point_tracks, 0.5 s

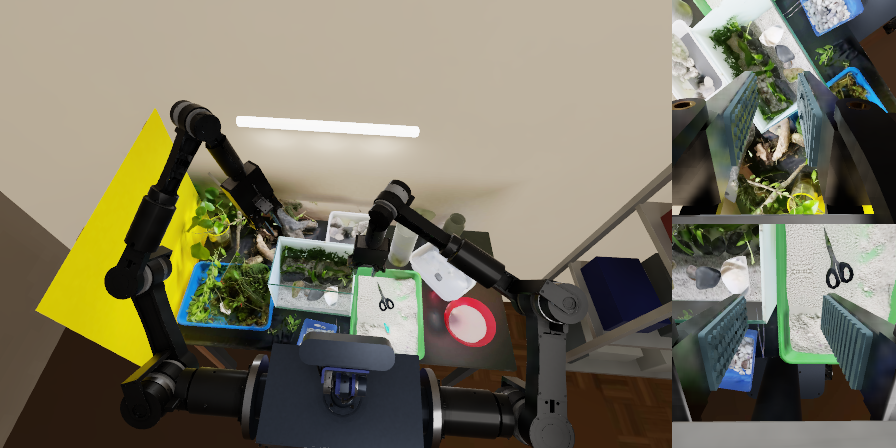R 90 150 1104, -4 49 87, 99 12 -2, 47. L -171 6 963, 25 57 78, -65 70 -30, 25. Camera 1315, 1 -57 -82
0: (369.0, 255.9, 1.000)
1: (353.9, 270.1, 1.105)
2: (374.9, 272.7, 1.103)
10: (254.9, 198.9, 0.869)
11: (267.8, 232.1, 0.956)
12: (279.4, 220.6, 0.969)

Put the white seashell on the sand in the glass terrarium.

0: (378.7, 254.5, 0.980)
1: (362.3, 269.1, 1.085)
2: (383.9, 271.8, 1.084)
10: (256.1, 199.5, 0.869)
11: (268.7, 232.6, 0.956)
12: (280.6, 221.1, 0.970)
